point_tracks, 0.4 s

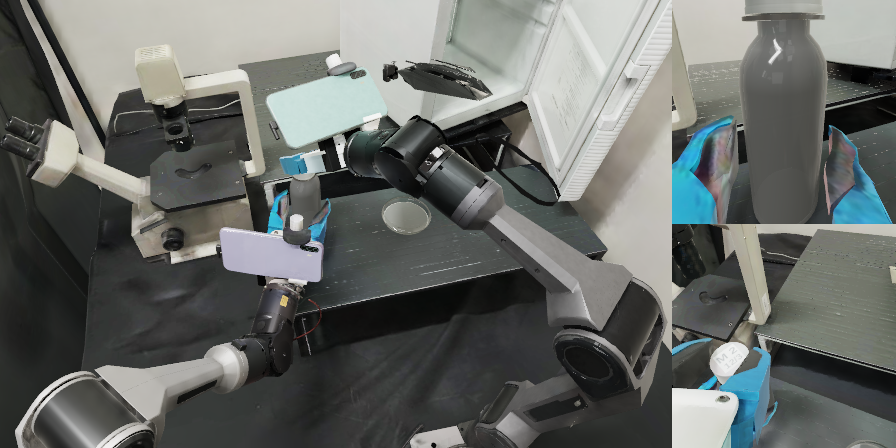R -56 -106 722, -43 -15 89, 86 -38 35, 39. L -54 -43 807, 18 -74 65, 98 14 -11, 54. Camera 776, -1 -66 -75
0: (333.2, 162.6, 0.615)
1: (286.9, 166.8, 0.711)
2: (318.2, 155.3, 0.732)
10: (291.3, 251.1, 0.729)
11: (326.6, 203.7, 0.802)
12: (287.9, 198.4, 0.811)

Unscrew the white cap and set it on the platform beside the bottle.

0: (346.5, 157.6, 0.622)
1: (293.0, 169.4, 0.709)
2: (314.6, 156.0, 0.731)
10: (270.3, 246.3, 0.737)
11: (322.7, 208.9, 0.794)
12: (294.0, 196.6, 0.816)
